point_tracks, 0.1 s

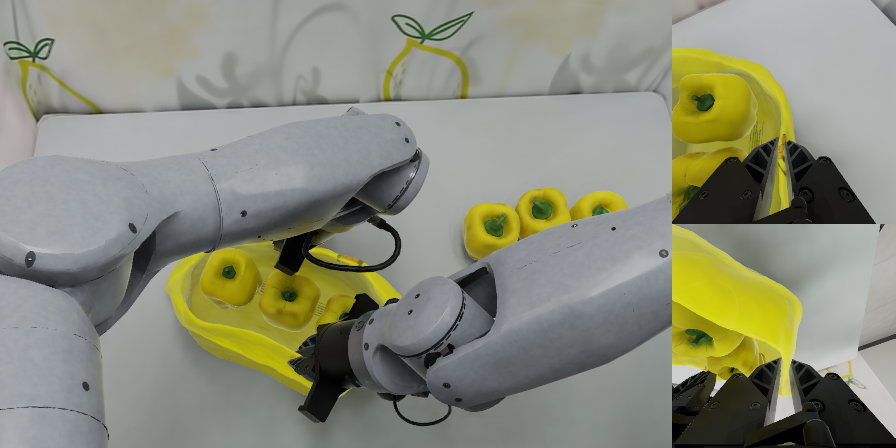R -46 153 735, -59 23 77, -41 74 -53, 6. L -69 30 855, -43 37 82, 32 -79 52, 6. Camera 833, 0 -43 -90
0: (361.5, 351.3, 0.642)
1: (300.6, 350.1, 0.742)
2: (290.4, 369.4, 0.728)
10: (321.6, 212.0, 0.756)
11: (287.0, 239.3, 0.862)
12: (280.0, 255.1, 0.848)

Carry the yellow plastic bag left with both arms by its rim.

0: (361.7, 351.5, 0.642)
1: (299.9, 351.8, 0.740)
2: (291.5, 367.7, 0.729)
10: (322.5, 210.4, 0.755)
11: (287.2, 238.9, 0.860)
12: (281.3, 252.3, 0.848)
